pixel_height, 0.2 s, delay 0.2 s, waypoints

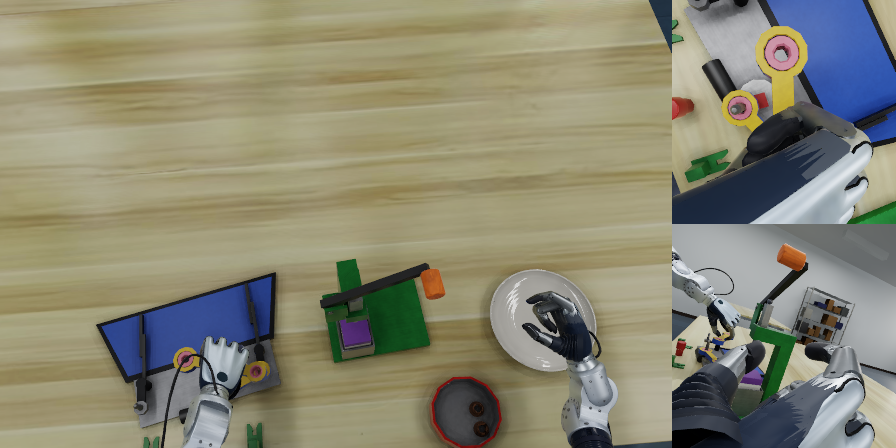R 271 809 232, -95 -28 13, 22 -33 92, 28, tips 12 74 136, 13 115 135, -1 78 86, -15 79 84, -29 84 78. L -199 921 178, -23 97 10, 21 -5 98, 15, tips -4 85 130, -7 114 131, 4 82 83, 18 84 81, 32 88 73. Camera 1030, -2 90 43, 100 2 0

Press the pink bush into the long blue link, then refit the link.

R530315221500500500502t500501500i500498500 L191379114502476504485t500500500i500500500
